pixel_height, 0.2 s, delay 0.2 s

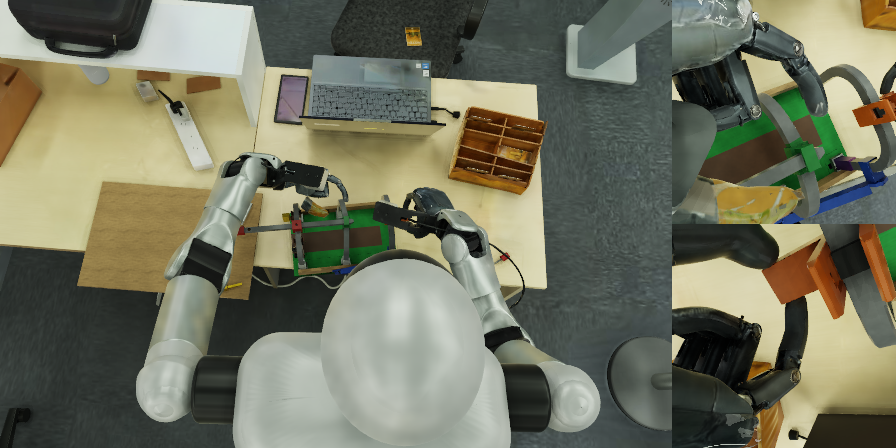R 167 1187 428, -36 93 -3, -8 0 100, 22, tips 28 111 124, 18 140 134, 2 107 74, -19 110 78, -39 109 74. L -6 1098 421, 49 45 -75, -68 -35 -65, 52, tips 55 -103 120, 62 -161 129, 28 -105 67, 7 -114 72, -12 -119 68. Camera 1323, 0 94 33, 100 0 0

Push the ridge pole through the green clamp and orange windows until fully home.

R406218136500500500478t500500500i500500500 L302212231514475507476t500491495i496515500
